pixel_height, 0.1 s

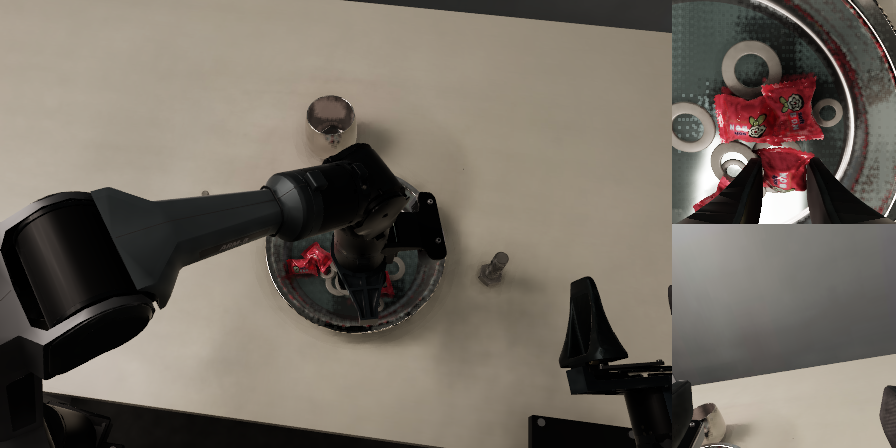R 261 492 160, -7 -4 100, 95 31 8, 100. L 27 693 253, -1 100 -1, 11 -1 -99, 24. Camera 741, 0 91 42, 100 0 0

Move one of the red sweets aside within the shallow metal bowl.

R637296249500500500500 L357273052500500500485
